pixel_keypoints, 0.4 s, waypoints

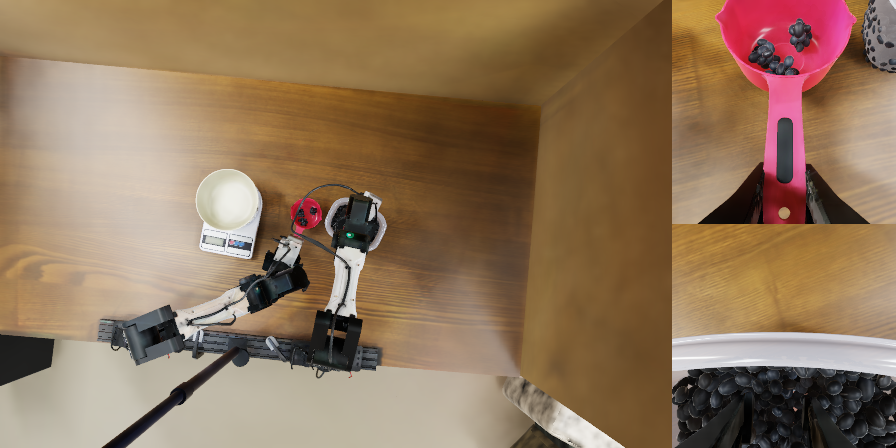R 59 -12 1302, 10 -24 97, 88 47 3, 26. L -122 68 1301, 24 -56 79, 93 37 -1, 20. Camera 1342, 0 -7 -100

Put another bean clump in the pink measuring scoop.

R519506511513485511530499511 L442578500460538500453534500
